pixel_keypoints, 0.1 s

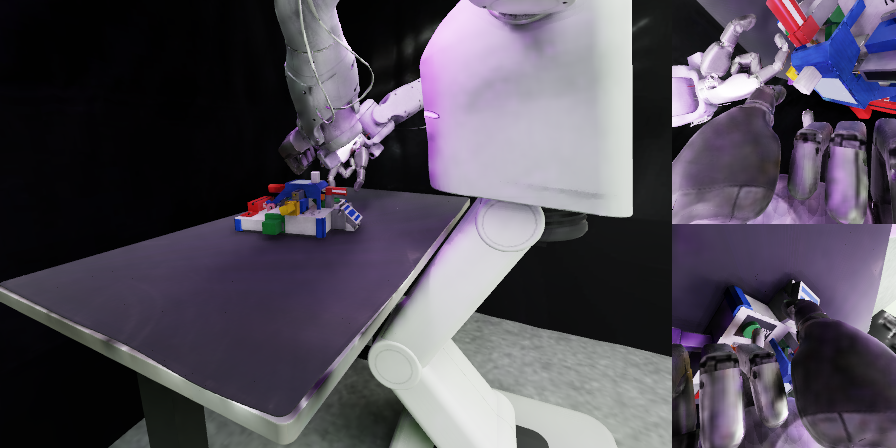R 35 -97 970, 14 98 -10, 94 -17 -29, 35, tips -41 -72 200, -37 -115 199, -18 -75 99, 1 -78 90, 19 -87 80. L -57 -150 867, 20 50 84, -97 -5 26, 34, tips -46 74 198, -44 118 198, -17 75 101, 3 76 93, 21 82 84. Camera 243, 0 -97 -26

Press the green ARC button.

R506390501502454502523448500t500499500i500501500 L464359500466411501489411499t500500500i500499500m500500500r500500500
